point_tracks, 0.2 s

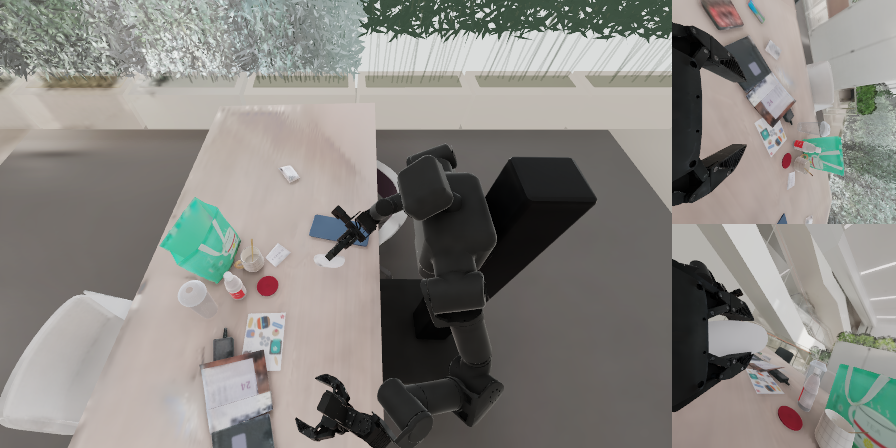R -42 134 1144, -64 56 -52, -37 37 85, 60. L -92 496 891, -74 3 68, 45 -73 52, 108. Camera 1220, 0 -57 -82
0: (345.1, 241.2, 1.207)
1: (328.5, 257.3, 1.110)
2: (321.1, 263.1, 1.178)
10: (334.6, 412.7, 0.810)
11: (314.8, 374.8, 0.924)
12: (292.3, 420.1, 0.857)

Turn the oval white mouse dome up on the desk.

0: (348.1, 242.4, 1.213)
1: (329.9, 257.1, 1.125)
2: (325.9, 261.0, 1.156)
